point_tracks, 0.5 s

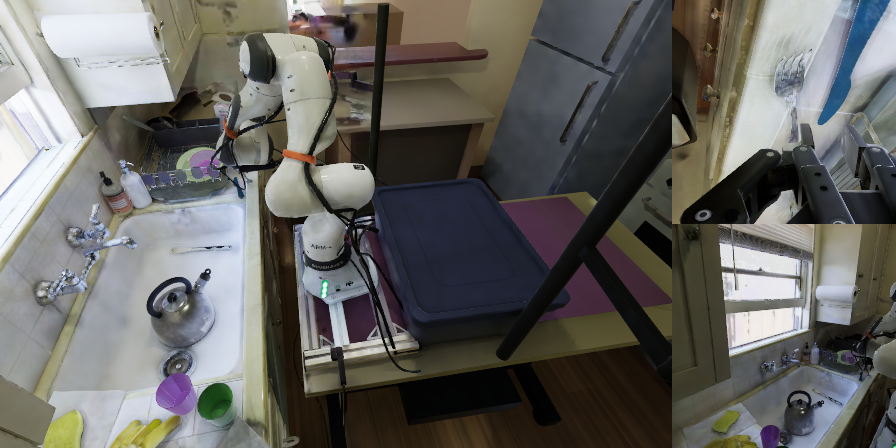R -389 -226 1383, -36 39 85, -87 20 -46, 28. Camera 865, 0 -73 -69
0: (246.9, 153.7, 1.282)
1: (248.8, 169.5, 1.394)
2: (237.3, 170.8, 1.372)

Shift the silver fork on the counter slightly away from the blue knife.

0: (248.0, 152.1, 1.319)
1: (248.6, 167.3, 1.431)
2: (237.6, 169.0, 1.406)
